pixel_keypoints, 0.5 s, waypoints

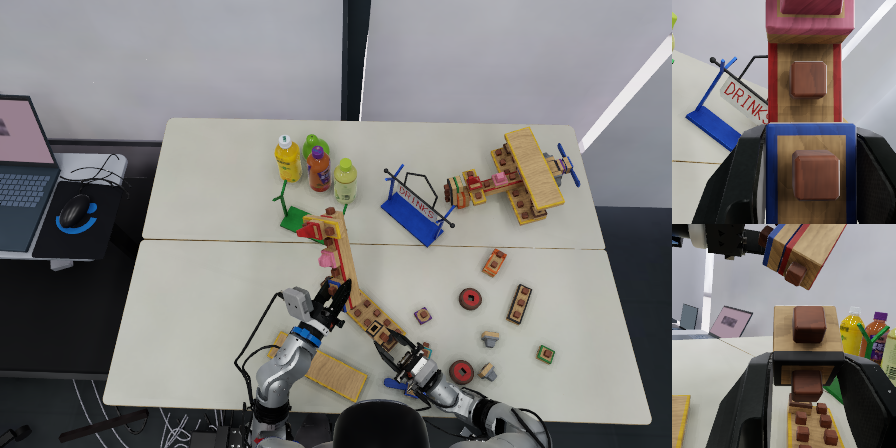R 96 231 900, -73 -69 3, 68 -71 20, 31. L 10 111 852, 52 -78 34, 66 12 -74, 31. Camera 1048, -2 -44 -90

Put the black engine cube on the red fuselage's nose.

R570751490531683491543667501 L473666500512588508500582495
